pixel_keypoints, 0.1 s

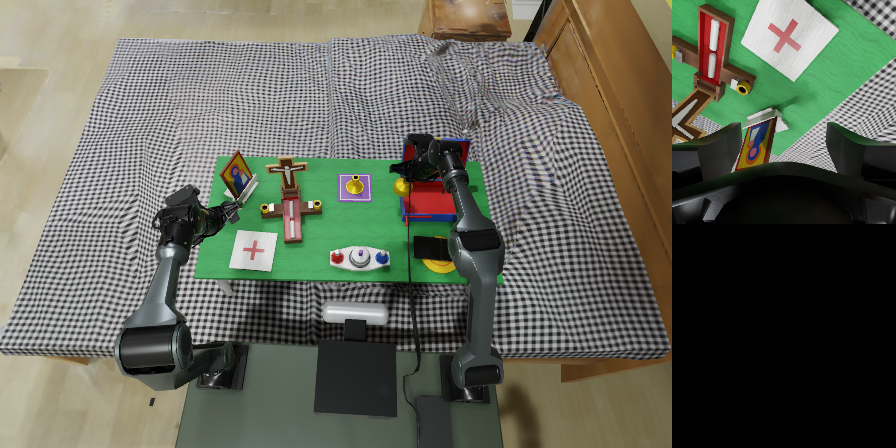R 213 -134 1157, -20 16 97, -98 -6 -19, 10. L -293 -1 984, 3 3 100, -86 51 1, 76. Camera 1347, 2 -47 -88

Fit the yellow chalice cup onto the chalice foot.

R586413483567431483561429482 L375486504382510506412472499
